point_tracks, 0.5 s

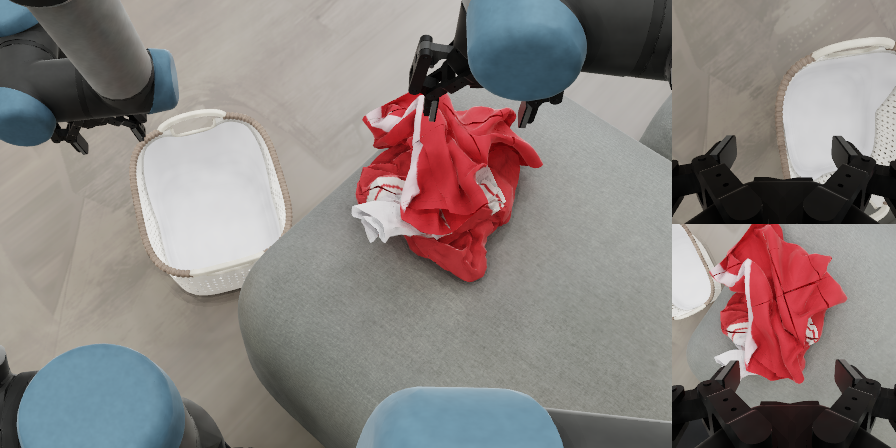R 146 -113 779, 1 49 87, 100 8 -5, 85. L -347 -129 1175, 18 46 87, 97 -21 -9, 85. Camera 812, 0 -49 -87
0: (498.7, 31.9, 0.674)
1: (426.4, 111.0, 0.781)
2: (528.8, 118.2, 0.776)
10: (75.7, 94.1, 1.071)
11: (144.7, 133.8, 1.170)
12: (80.7, 148.7, 1.180)

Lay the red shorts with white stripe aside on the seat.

0: (485.5, 54.2, 0.707)
1: (417.8, 127.9, 0.814)
2: (515.9, 133.7, 0.810)
10: (87.5, 116.1, 1.116)
11: (153.0, 151.9, 1.216)
12: (91.4, 167.5, 1.224)
